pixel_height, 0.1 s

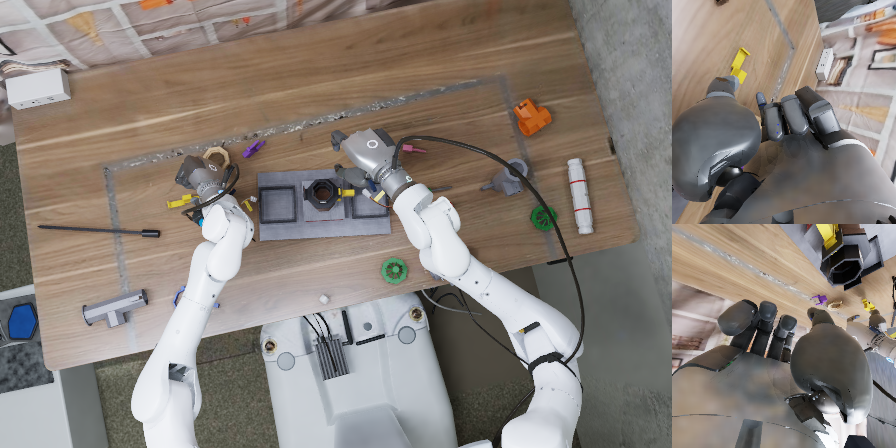R 4 1163 335, -37 92 15, 5 18 -98, 25, tips -47 -141 238, -46 -176 237, -11 -127 172, 11 -127 167, 23 -134 139. L -341 1312 295, -74 65 -19, -25 0 97, 31, tips -72 144 220, -73 187 222, -32 148 127, -13 151 125, 2 166 111. Camera 1384, 0 99 16, 100 0 0

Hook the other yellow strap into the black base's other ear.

R338157221500500500502t500500500i500501500 L191195055500499500499t500500500i500500500r500500500
